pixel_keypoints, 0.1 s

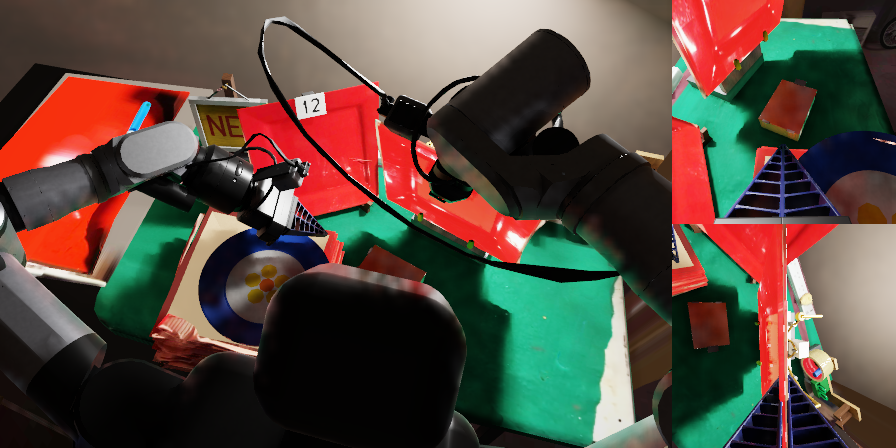R 169 -79 701, 5 3 100, 50 -87 1, 6. L -23 14 859, 83 41 37, -15 82 -55, 0. Camera 843, 0 -56 -83

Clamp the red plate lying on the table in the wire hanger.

R643402535618434529624417530 L424468500485520500487505500
